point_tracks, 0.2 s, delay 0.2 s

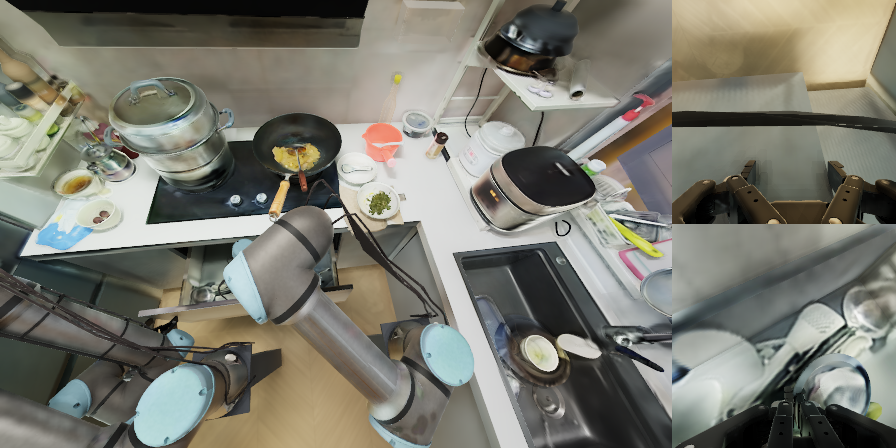R -407 261 983, -31 57 76, -88 -47 0, 5. L -613 341 785, -9 -19 98, -100 2 -9, 78. Camera 773, 7 -46 -89
0: (244.7, 271.5, 0.892)
1: (247.4, 283.7, 0.983)
2: (242.4, 281.1, 0.983)
10: (137.6, 343.8, 0.668)
11: (149.6, 320.3, 0.781)
12: (178.8, 318.8, 0.789)

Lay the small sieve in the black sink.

0: (243.1, 270.4, 0.861)
1: (245.6, 282.9, 0.952)
2: (241.5, 280.8, 0.952)
10: (137.7, 343.8, 0.668)
11: (149.7, 320.3, 0.781)
12: (178.8, 318.8, 0.789)
